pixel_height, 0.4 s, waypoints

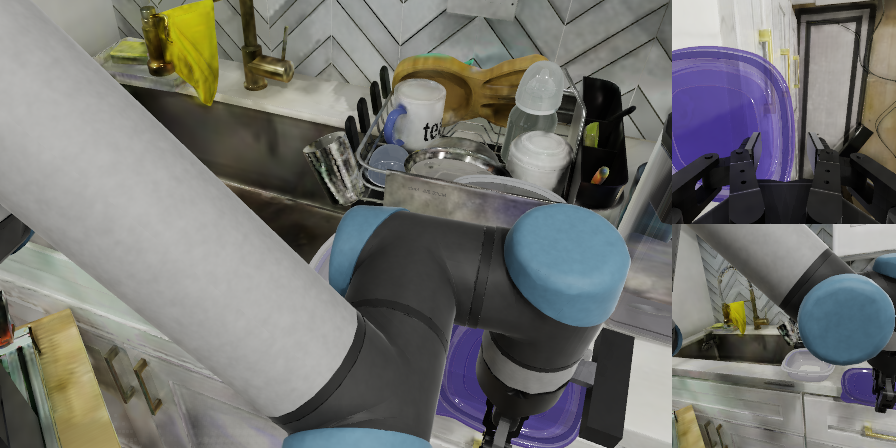R 171 531 299, 7 99 15, -41 17 -90, 42. Camera 559, 0 66 76, 100 0 0

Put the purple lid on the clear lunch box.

R499423023501499500488
